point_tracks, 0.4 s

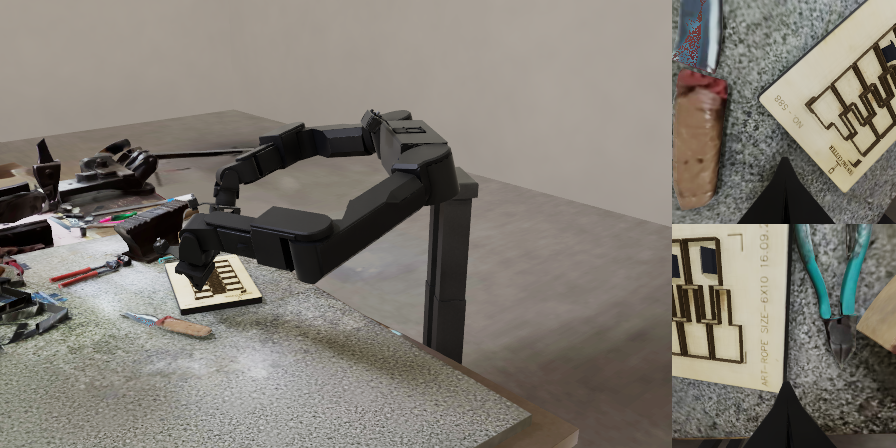R -319 37 1959, -11 99 9, -37 -12 92, 0. L -320 145 1627, -11 75 65, 31 -59 74, 0. Base. Camera 775, 0 -94 -34
0: (226.2, 194.6, 1.949)
1: (223.0, 237.6, 1.950)
2: (221.4, 236.6, 1.968)
10: (197.5, 248.4, 1.549)
11: (200.5, 283.3, 1.635)
12: (196.5, 289.0, 1.620)
base: (0.000, 0.000, 0.000)

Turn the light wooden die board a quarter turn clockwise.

0: (226.5, 195.0, 1.951)
1: (223.0, 238.0, 1.953)
2: (221.7, 237.0, 1.971)
10: (196.2, 248.6, 1.551)
11: (199.2, 283.4, 1.636)
12: (195.3, 289.1, 1.621)
